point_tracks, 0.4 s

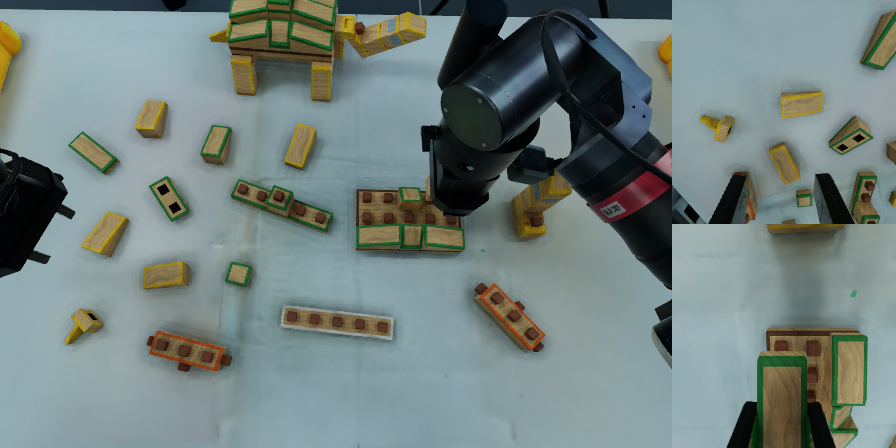R 152 -55 579, -1 29 96, -3 96 -29, 31. L -335 10 486, -1 29 96, 36 -89 27, 47. Camera 623, 1 -29 -96
0: (473.8, 143.1, 0.464)
1: (444.6, 167.5, 0.586)
2: (446.4, 201.7, 0.571)
10: (-40.5, 196.1, 0.371)
11: (63.2, 206.7, 0.495)
12: (31.8, 258.7, 0.477)

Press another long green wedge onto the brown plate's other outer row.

0: (470.2, 147.5, 0.479)
1: (443.1, 180.1, 0.596)
2: (443.7, 193.3, 0.591)
10: (-40.5, 195.9, 0.371)
11: (63.3, 206.4, 0.495)
12: (31.6, 258.9, 0.476)
